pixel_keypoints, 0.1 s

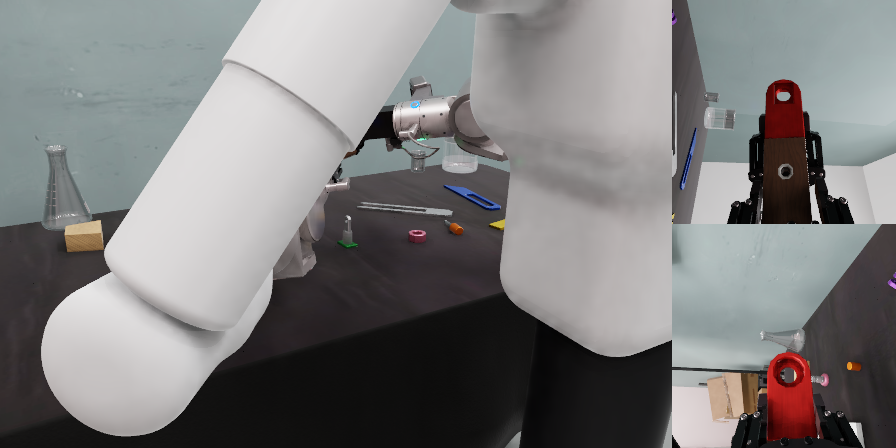R -30 -153 948, -91 2 42, 23 87 44, 42. L -6 -127 880, 19 -49 85, -23 -87 -44, 52. Camera 366, 0 -94 -34

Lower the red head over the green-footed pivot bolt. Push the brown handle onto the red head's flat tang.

R551347501480349511483366491 L479423499492338498504409500
